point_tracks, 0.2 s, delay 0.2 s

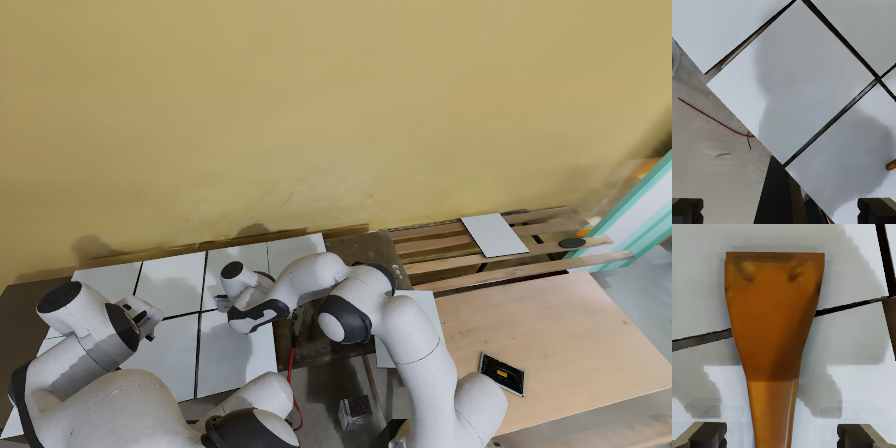R -317 331 1118, -1 68 73, 100 1 1, 55. L -498 317 744, -3 67 74, 48 -64 60, 78. Camera 1088, 3 -67 -74
0: (243.3, 297.1, 1.030)
1: (240.1, 313.4, 1.117)
2: (260.2, 313.6, 1.118)
10: (107.9, 333.1, 0.655)
11: (150.5, 335.8, 0.773)
12: (115.4, 371.3, 0.715)

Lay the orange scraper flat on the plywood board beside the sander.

0: (243.5, 298.8, 1.048)
1: (239.6, 314.4, 1.136)
2: (260.0, 314.8, 1.137)
10: (107.7, 333.1, 0.655)
11: (150.4, 335.7, 0.773)
12: (115.3, 371.2, 0.715)
